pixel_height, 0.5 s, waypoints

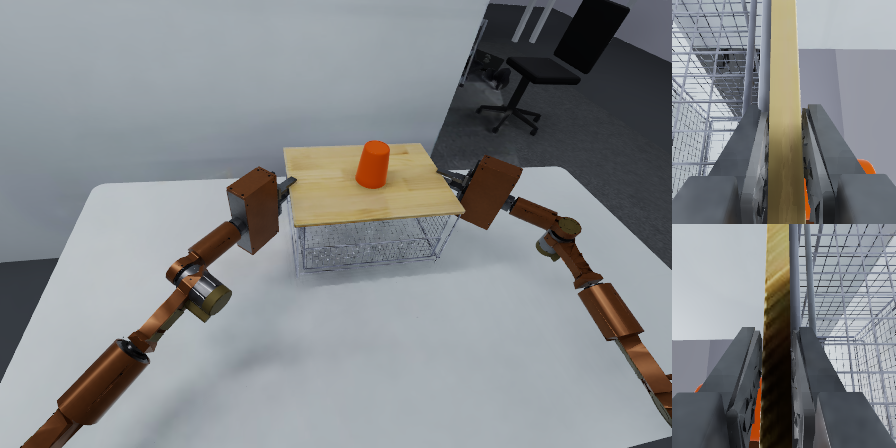R 298 456 607, -83 2 55, 1 100 -2, 9. L -54 458 533, 54 2 84, 0 -100 2, 9. Base. Head -12 48. Camera 681, 7 73 68, 100 -10 0

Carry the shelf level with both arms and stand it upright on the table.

R442175225500500500491 L290185222500500500491 B499491486 E500499
